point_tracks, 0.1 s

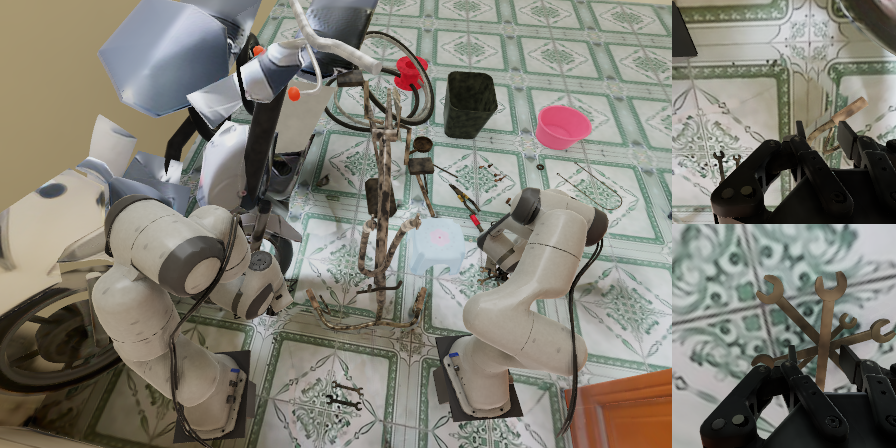R 713 224 1491, 3 54 84, 37 -79 49, 47. L -196 280 1190, 2 53 85, 20 -83 52, 39. Camera 1434, -2 -53 -85
0: (509.3, 262.9, 1.390)
1: (497.2, 281.5, 1.474)
2: (499.2, 268.3, 1.507)
10: (274.1, 291.3, 1.089)
11: (282.5, 296.0, 1.206)
12: (277.6, 311.9, 1.175)

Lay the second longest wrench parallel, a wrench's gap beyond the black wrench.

0: (508.7, 263.1, 1.403)
1: (496.4, 281.4, 1.488)
2: (498.7, 268.2, 1.521)
10: (274.2, 291.3, 1.089)
11: (282.6, 295.9, 1.206)
12: (277.8, 311.7, 1.176)
